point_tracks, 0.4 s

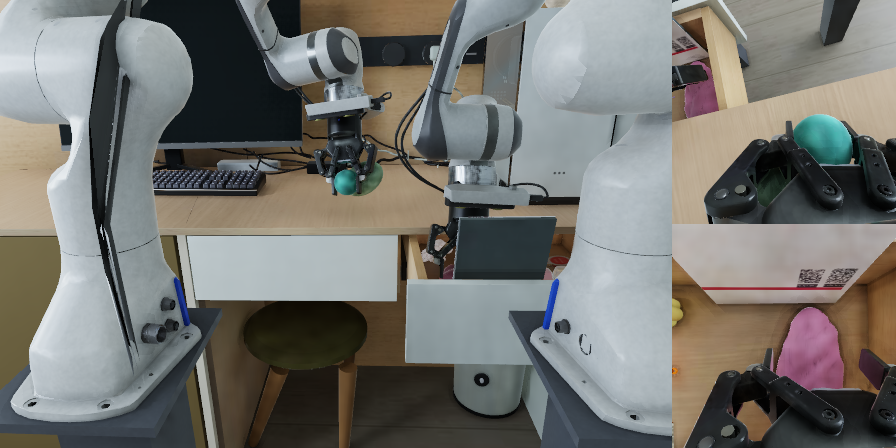R 248 108 920, -6 100 1, -100 -6 7, 88. L 23 -73 1033, 3 100 -8, -95 5 32, 51. Camera 348, -3 -94 -34
0: (468.5, 218.1, 0.919)
1: (493.2, 282.2, 0.916)
2: (436.5, 278.4, 0.924)
10: (344.8, 135.7, 1.042)
11: (331.0, 191.4, 1.044)
12: (362.5, 188.9, 1.021)

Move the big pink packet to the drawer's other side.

0: (466.6, 237.1, 0.923)
1: (491.2, 301.1, 0.919)
2: (434.7, 297.1, 0.926)
10: (344.8, 135.7, 1.042)
11: (339.5, 190.7, 1.038)
12: (353.7, 189.6, 1.027)
